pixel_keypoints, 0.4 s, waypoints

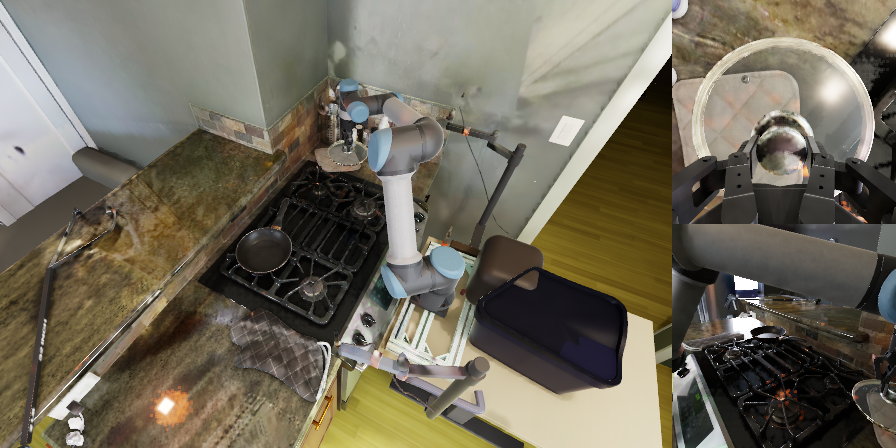R 53 -363 1535, 1 65 76, 14 75 -64, 40. Camera 1072, 0 -65 -76

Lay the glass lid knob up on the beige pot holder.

R514349506513381497514384514
